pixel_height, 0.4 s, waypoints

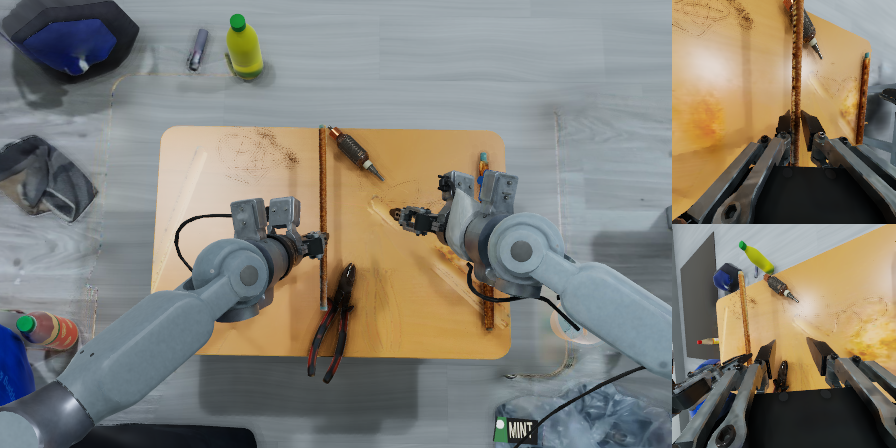R 117 1238 297, -44 83 35, 88 47 -1, 44. L -16 1275 268, 39 85 35, 91 -42 1, 14. Camera 1365, 1 98 22, 100 -1 0

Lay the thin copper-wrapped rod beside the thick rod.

R405214127500500500499 L354244089499502489486
